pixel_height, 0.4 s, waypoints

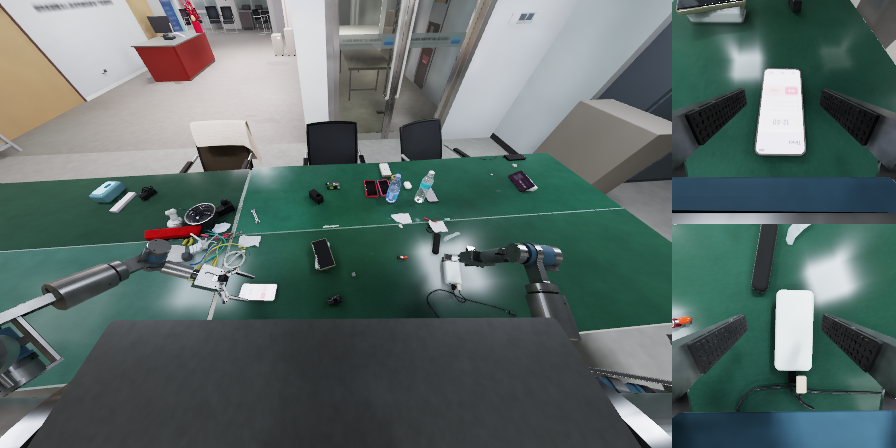R 546 806 402, 9 92 38, 97 0 -23, 92. L -375 827 284, 71 70 -1, -1 0 -100, 91. Base. Camera 882, 0 79 62, 100 0 0

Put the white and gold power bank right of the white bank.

R459262077498503500502 L252289055500500500501
